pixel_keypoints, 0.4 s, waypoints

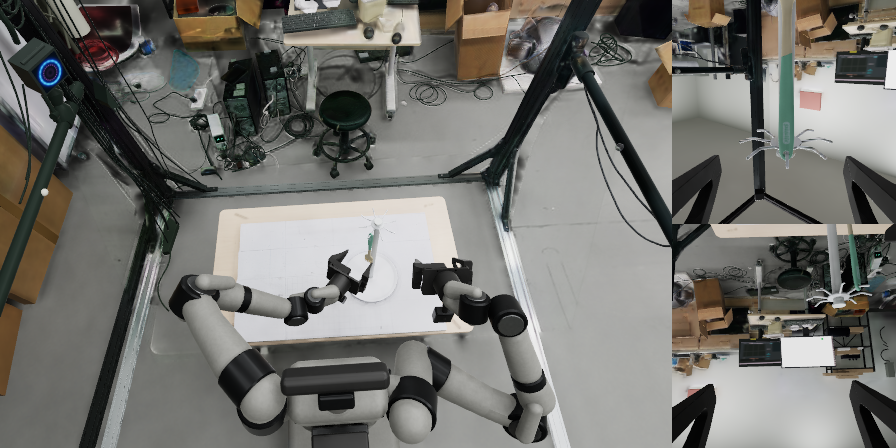R 241 94 962, -3 -39 92, -100 4 -1, 88. L 65 105 1165, 53 -61 60, -84 -46 28, 79. Camera 1449, -2 -49 -87

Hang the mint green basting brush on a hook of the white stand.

L500596498505541500536567498
